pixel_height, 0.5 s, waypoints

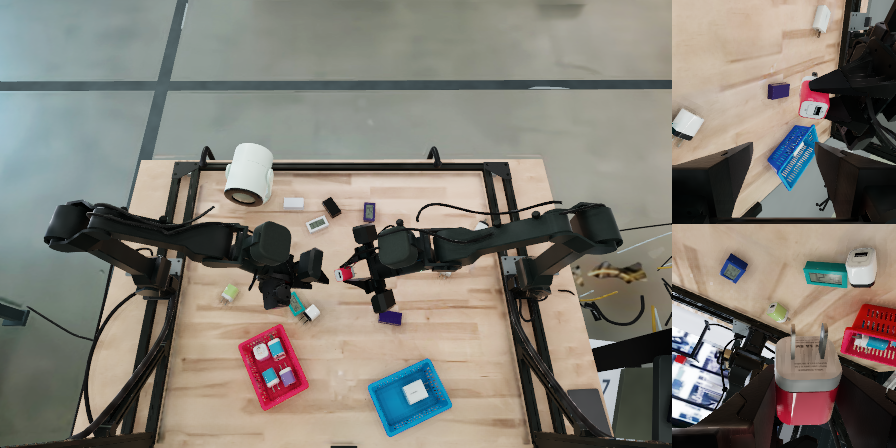R 25 854 280, -80 60 1, 25 35 -90, 28. L -41 844 255, 74 66 -12, 66 -75 -2, 53. Camera 1027, 0 91 43, 100 0 0

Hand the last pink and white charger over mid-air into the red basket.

R346274174500500500472 L333271192519500490501
